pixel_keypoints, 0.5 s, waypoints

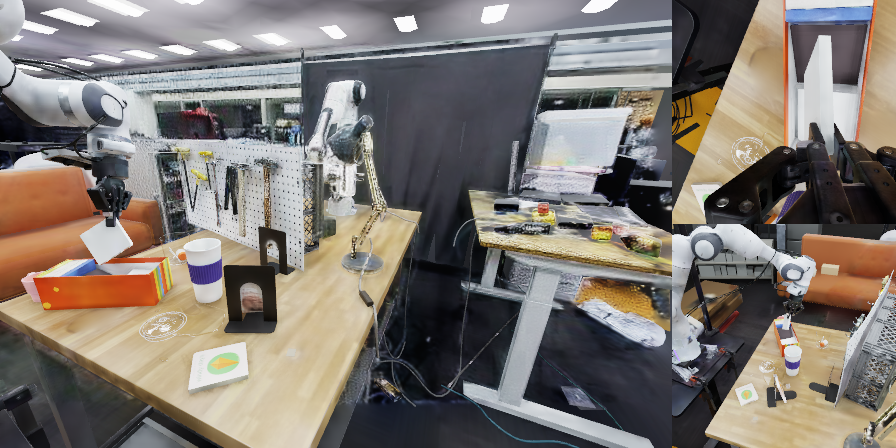R -585 -5 718, 0 100 3, -10 -3 99, 11. Camera 444, 3 -95 -31

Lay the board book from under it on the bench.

R297459351307535328309537315
